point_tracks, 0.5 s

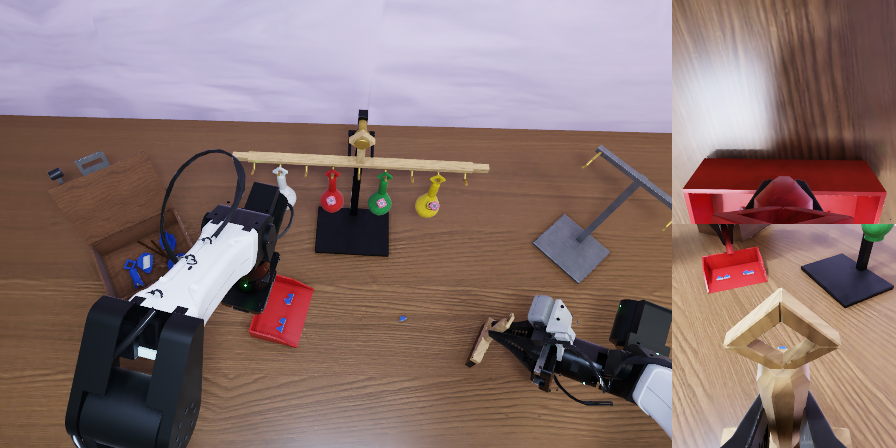R 244 161 738, -83 -25 50, 50 -74 46, 14. L -142 120 834, -13 45 88, 24 -85 47, 14. Camera 849, 2 -47 -88
0: (584.6, 362.1, 0.678)
1: (494.3, 340.7, 0.730)
2: (502.0, 321.9, 0.746)
10: (250.3, 268.8, 0.728)
11: (255.3, 285.8, 0.841)
12: (249.0, 304.0, 0.826)

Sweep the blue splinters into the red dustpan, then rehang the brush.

0: (592.6, 364.3, 0.669)
1: (502.1, 336.8, 0.719)
2: (506.7, 325.1, 0.727)
10: (251.0, 269.4, 0.730)
11: (254.1, 290.6, 0.841)
12: (250.4, 301.3, 0.831)
